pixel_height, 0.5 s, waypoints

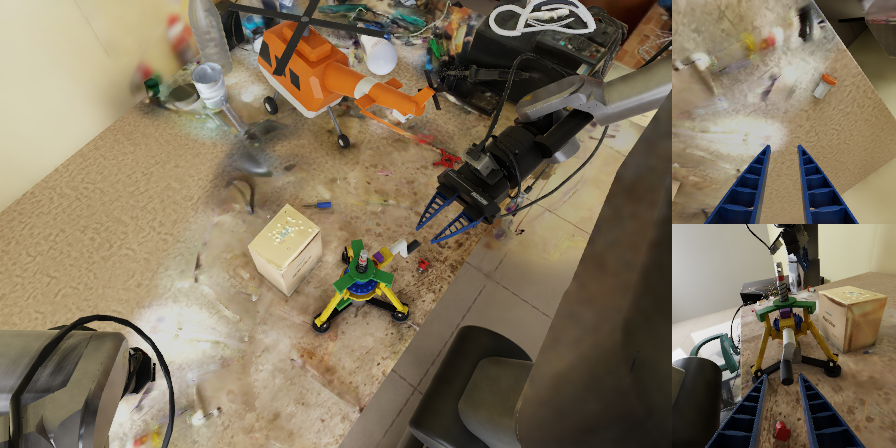R 159 624 328, -75 26 -61, -60 14 79, 30. L -312 604 96, -27 95 12, -95 -25 -18, 26. Camera 733, 0 88 48, 100 0 0

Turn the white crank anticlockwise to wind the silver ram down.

R427232100500499500501 L080407051488555531501
